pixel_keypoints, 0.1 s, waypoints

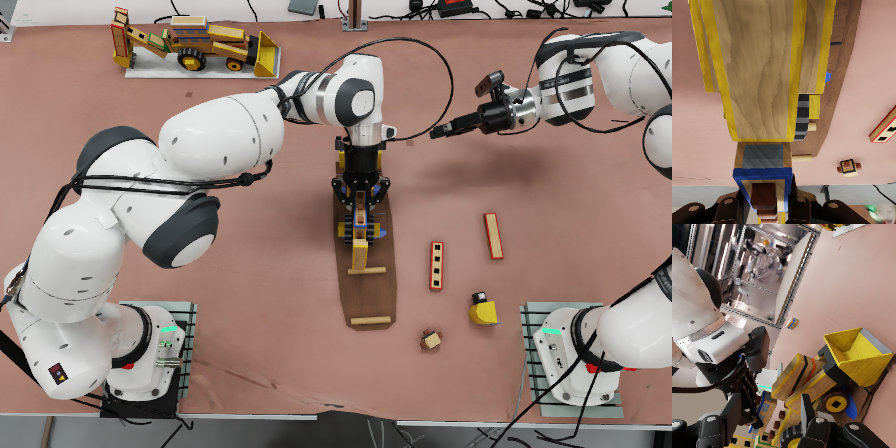R 245 -225 990, -96 25 7, 6 -4 100, 53. L 59 -24 966, 2 89 45, 100 0 -3, 32. Camera 1057, -3 -31 -95

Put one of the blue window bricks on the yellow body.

R647345499602361503596368496 L526414517528484517520484516
